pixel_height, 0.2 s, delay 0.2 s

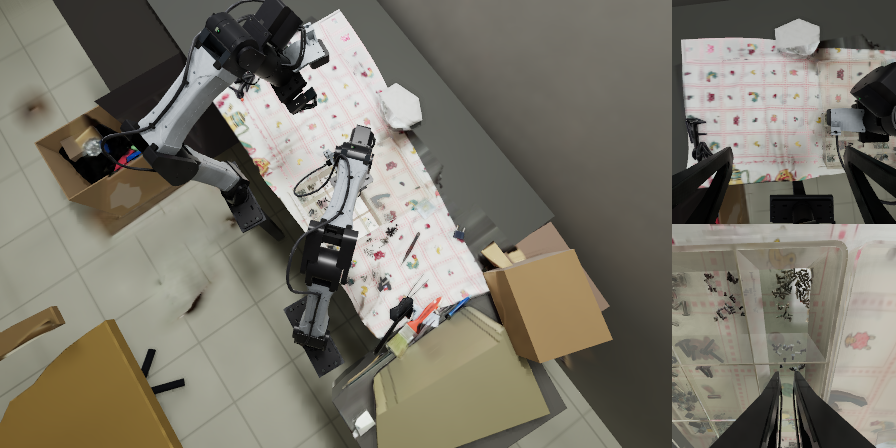R 39 978 284, -1 100 -1, 85 2 52, 13. L -79 712 449, 39 89 23, 49 1 -87, 98. Camera 1016, 0 98 18, 100 0 0

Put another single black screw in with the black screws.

R351186081500501500499 L302086304
